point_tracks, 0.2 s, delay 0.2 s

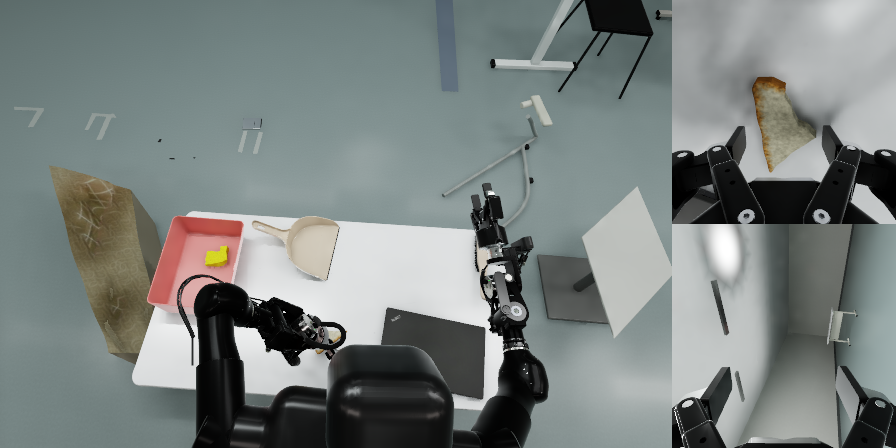R 391 -95 1118, -12 -96 27, -2 27 96, 87. L -23 347 1256, 27 30 92, -58 -71 40, 72. Camera 1278, 2 -49 -87
0: (490.0, 231.4, 1.086)
1: (487.5, 181.7, 1.066)
2: (473.5, 195.6, 1.170)
10: (316.0, 335.8, 1.146)
11: (319.8, 325.6, 1.274)
12: (337.1, 350.4, 1.237)

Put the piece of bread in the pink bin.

10: (316.2, 335.6, 1.146)
11: (326.6, 334.7, 1.260)
12: (330.4, 340.1, 1.252)
